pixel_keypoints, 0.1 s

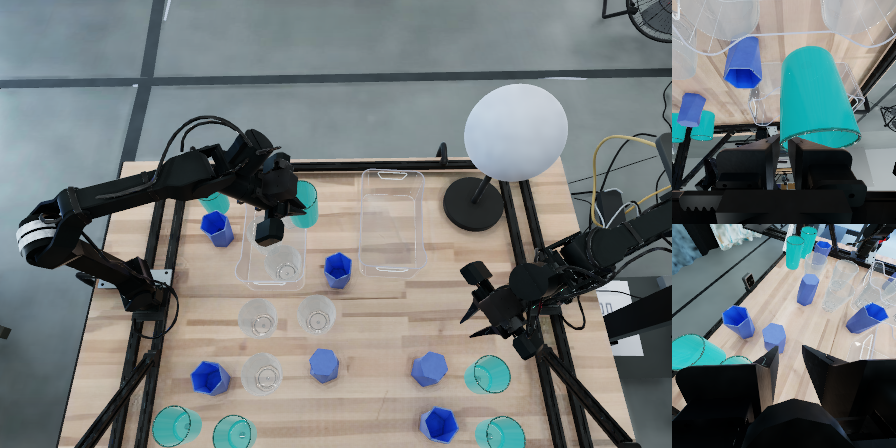R 256 195 817, -60 61 52, -49 -79 36, 26. L -73 -29 890, 72 30 63, 3 -92 40, 6. Camera 1018, -1 -43 -90

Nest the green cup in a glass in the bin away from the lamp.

R693611509657684503636652503 L412445504461463506461475509
